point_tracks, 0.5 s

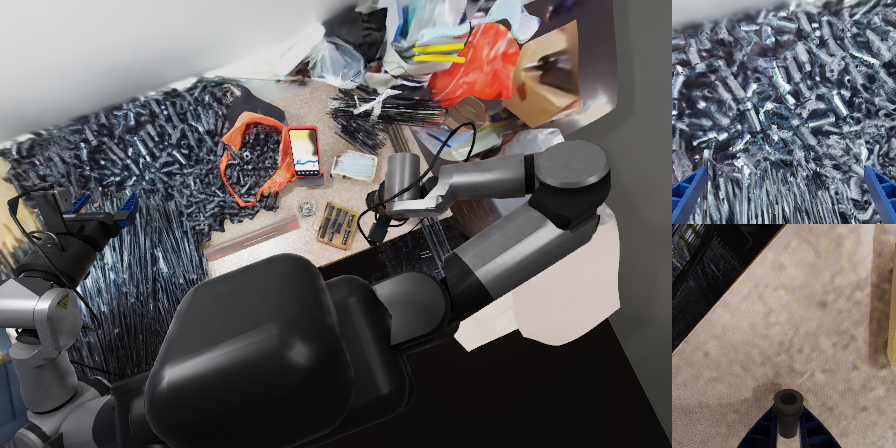R 141 -34 862, 1 16 99, -91 -40 8, 12. L -516 -58 663, -5 -71 71, 100 -6 1, 102. Camera 875, -1 -16 -99
0: (390.3, 202.9, 0.743)
1: (388.3, 214.5, 0.860)
2: (378.3, 210.3, 0.863)
10: (80.4, 237.4, 0.578)
11: (137.3, 197.0, 0.664)
12: (83.8, 200.3, 0.663)

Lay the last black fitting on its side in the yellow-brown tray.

0: (372.1, 210.5, 0.709)
1: (370.3, 220.3, 0.827)
2: (363.8, 217.7, 0.828)
10: (80.4, 237.4, 0.578)
11: (137.3, 197.0, 0.664)
12: (83.7, 200.3, 0.663)
